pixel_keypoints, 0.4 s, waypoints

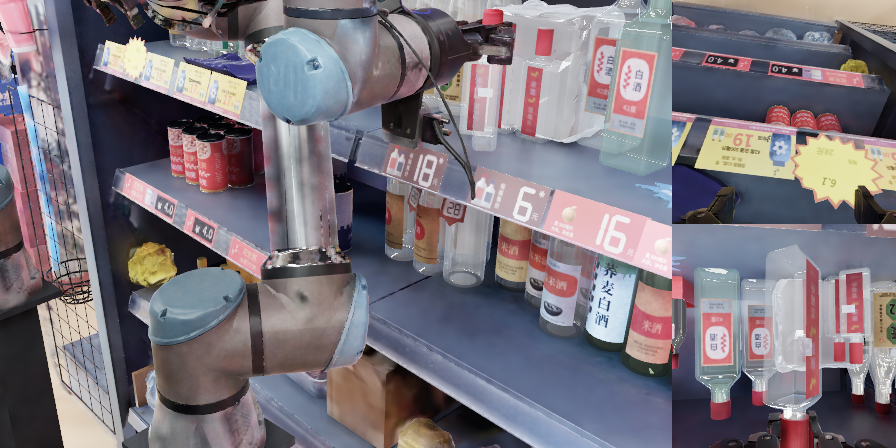R 167 -207 782, 65 -31 70, -76 -29 58, 21. L -416 -396 1438, 35 65 68, -75 -24 62, 88. Camera 947, 0 -92 -40

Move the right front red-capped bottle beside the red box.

R642444429687387463667382443
